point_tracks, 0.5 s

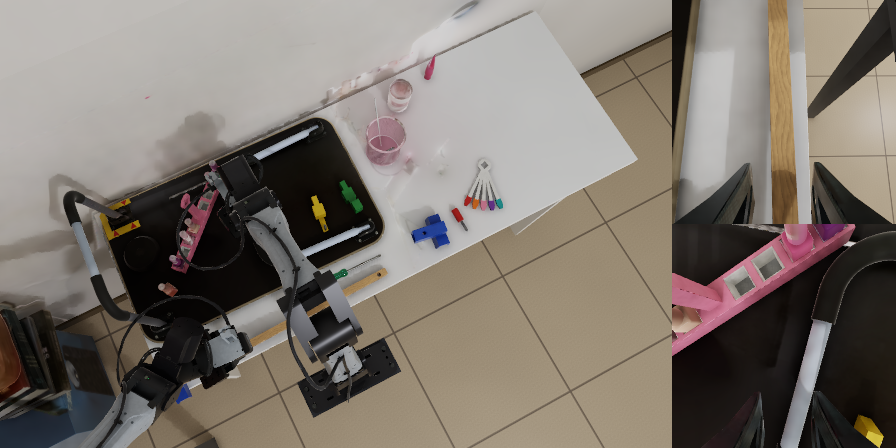R -209 -23 1207, -35 3 94, 74 -60 30, 30. L -208 258 1163, 53 -5 85, 46 86 -24, 36. Camera 1249, 0 -26 -97
0: (250.3, 209.9, 1.095)
1: (229.2, 220.1, 1.199)
2: (247.9, 206.2, 1.214)
10: (191.8, 364.1, 1.061)
11: (240.9, 361.6, 1.156)
12: (229.7, 336.9, 1.169)

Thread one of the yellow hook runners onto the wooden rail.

0: (256.5, 195.5, 1.102)
1: (252.5, 219.4, 1.213)
2: (273.5, 209.3, 1.221)
10: (192.5, 362.1, 1.059)
11: (241.8, 358.5, 1.154)
12: (230.1, 333.8, 1.167)
